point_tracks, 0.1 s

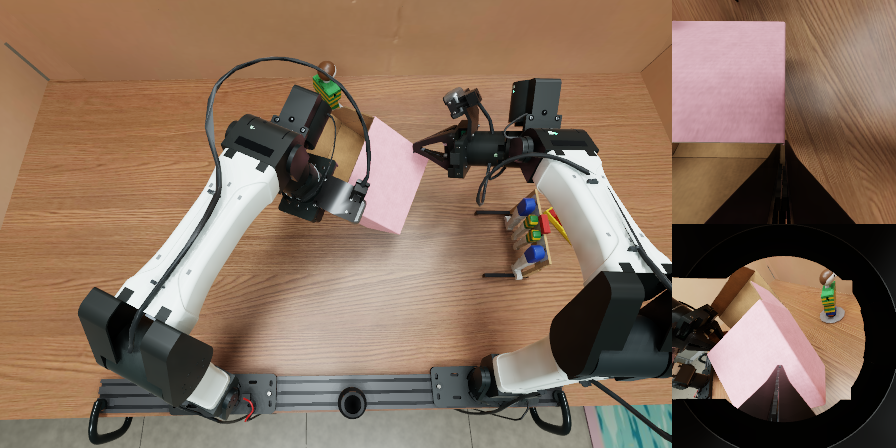R 149 -136 652, -85 -13 51, 49 -54 69, 0. L -18 -41 652, 32 22 92, -37 92 -10, 3. Camera 784, 0 -35 -94
0: (491.8, 149.0, 0.591)
1: (417.9, 149.7, 0.645)
2: (421.6, 145.3, 0.659)
10: (298.0, 178.4, 0.541)
11: (323.7, 207.0, 0.651)
12: (328.4, 195.4, 0.653)

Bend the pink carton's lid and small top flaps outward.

0: (492.0, 149.3, 0.592)
1: (418.1, 150.2, 0.645)
2: (421.7, 145.8, 0.659)
10: (314.3, 172.0, 0.527)
11: (323.2, 195.2, 0.645)
12: (328.7, 185.4, 0.646)
